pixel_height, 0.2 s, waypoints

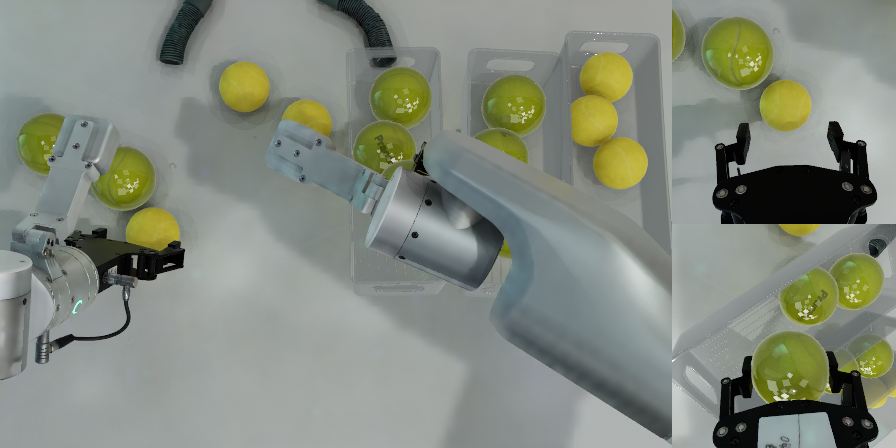R 62 766 256, -1 91 40, 40 -37 84, 62. L -205 795 214, 16 88 44, 98 -8 -19, 70. Camera 867, -1 96 28, 100 1 0

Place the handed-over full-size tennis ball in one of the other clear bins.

R409194103500500500487 L133245072500500501500
